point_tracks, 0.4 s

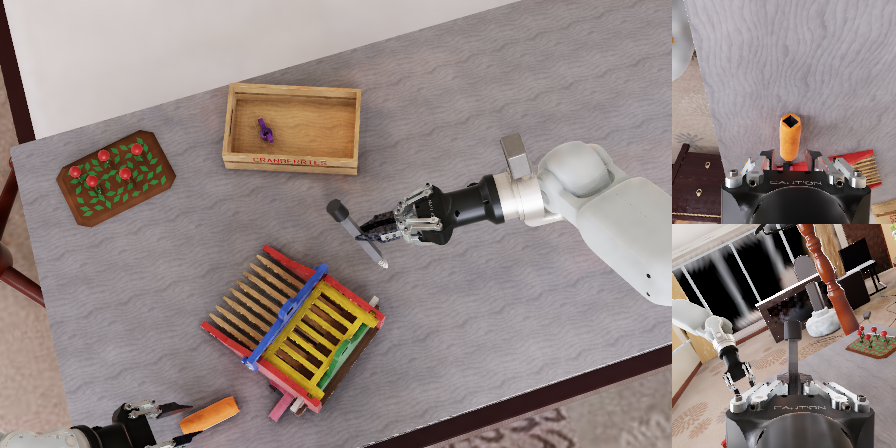R 35 13 1226, -96 25 12, -10 -71 70, 12. L -209 285 1303, 65 -5 76, -44 -84 32, 38. Camera 1458, 0 -33 -95
0: (447.8, 211.2, 1.212)
1: (363.3, 242.0, 1.215)
2: (360.6, 225.3, 1.238)
10: (122.5, 440.5, 1.212)
11: (183.5, 402.9, 1.313)
12: (199.3, 439.5, 1.294)

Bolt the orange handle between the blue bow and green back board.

0: (447.8, 211.2, 1.212)
1: (362.7, 239.0, 1.219)
2: (361.0, 228.5, 1.233)
10: (129.8, 391.1, 1.187)
11: (201.6, 352.4, 1.270)
12: (218.4, 387.8, 1.244)
